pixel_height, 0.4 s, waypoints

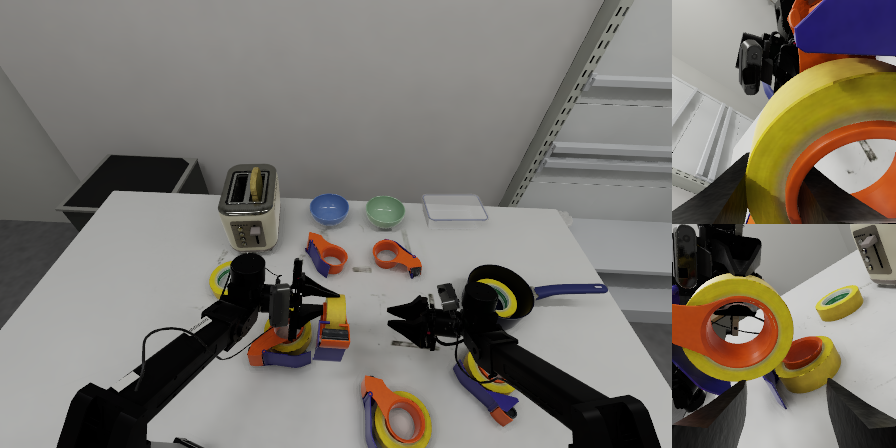R 136 656 349, -98 7 16, 18 49 85, 49. L 1 597 353, 99 11 2, -8 80 -59, 26. Camera 802, 1 72 70, 100 -2 0

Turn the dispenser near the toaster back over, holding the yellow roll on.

R385314152500493505502 L339298221508507491474
